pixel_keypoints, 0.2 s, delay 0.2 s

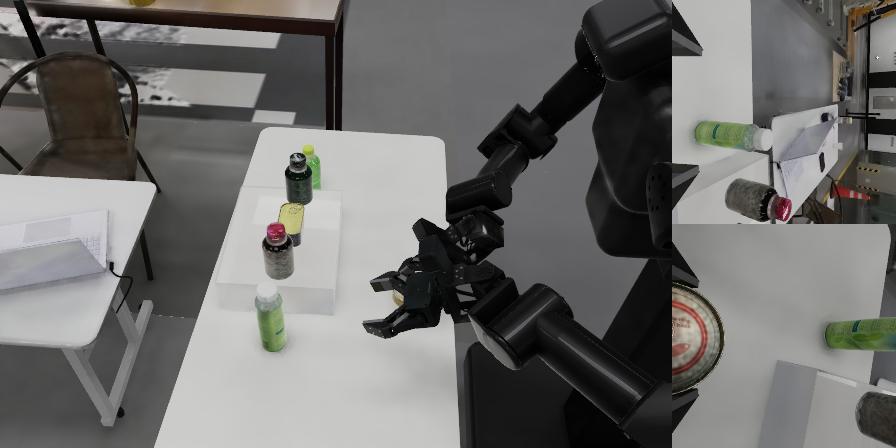R 149 147 1228, -68 62 39, -22 -68 69, 78. L 58 144 1003, -90 17 39, 18 -69 70, 84. Camera 1050, 0 -71 -70

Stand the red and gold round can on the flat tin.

R610546496572612508564581484 L599610500537586502529660498
